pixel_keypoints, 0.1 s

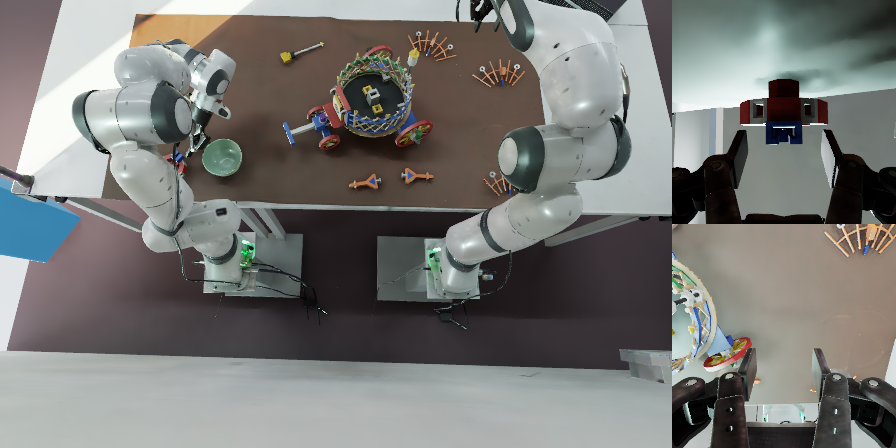R 407 -533 932, 5 27 96, 100 0 -5, 47. L -527 -254 1181, -54 79 30, 78 60 -17, 59. Camera 1142, 0 -25 -97

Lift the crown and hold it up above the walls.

R668147500639207500660206500 L359350500354406500336384501
